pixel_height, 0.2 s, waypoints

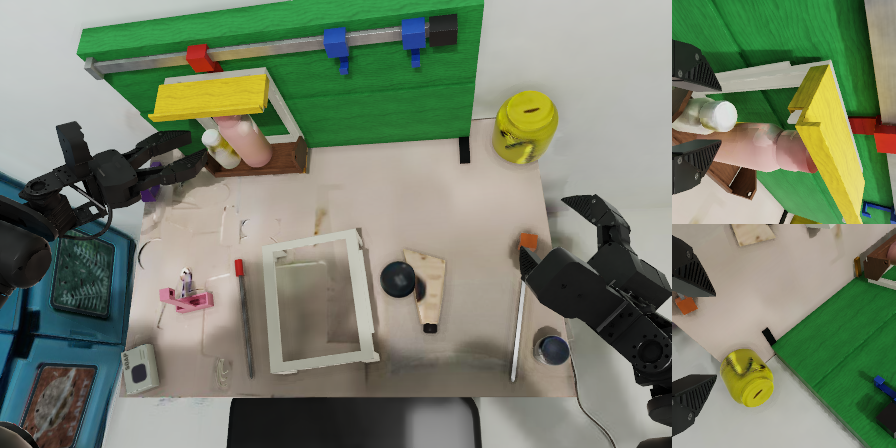R 155 630 193, -21 68 70, 63 -45 63, 76. L -402 673 399, 63 49 59, 68 -1 -73, 48. Camera 829, -20 93 32, 98 21 0

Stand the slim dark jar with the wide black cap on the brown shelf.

R561273198501470449501 L148176177496487504501
